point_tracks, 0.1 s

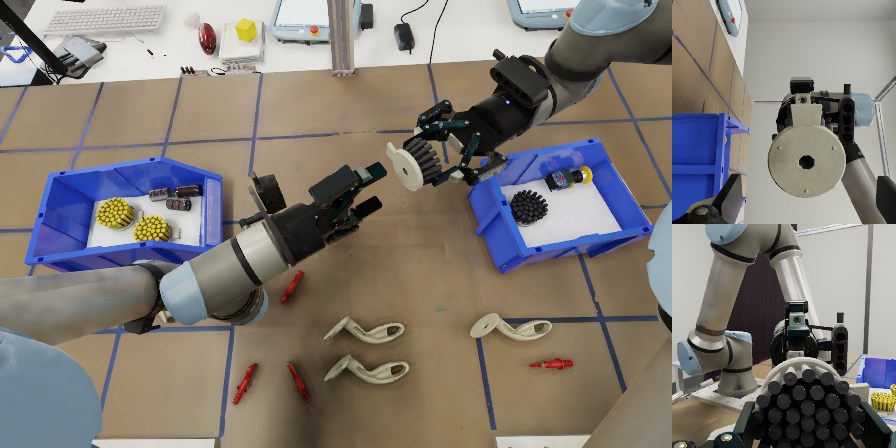R 126 -90 485, -86 49 -15, -51 -77 39, 70. L 67 -56 475, 86 -49 16, -6 -41 -91, 89. Camera 687, -6 -41 -91
0: (485.1, 126.8, 0.504)
1: (440.6, 185.1, 0.468)
2: (403.2, 142.7, 0.503)
10: (310.1, 225.6, 0.455)
11: (385.3, 163.2, 0.425)
12: (380.0, 203.0, 0.525)

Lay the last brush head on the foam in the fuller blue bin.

0: (531.8, 115.8, 0.490)
1: (475.4, 170.7, 0.479)
2: (453.3, 152.5, 0.510)
10: (285.9, 226.8, 0.413)
11: (371.5, 163.1, 0.398)
12: (360.7, 209.1, 0.495)
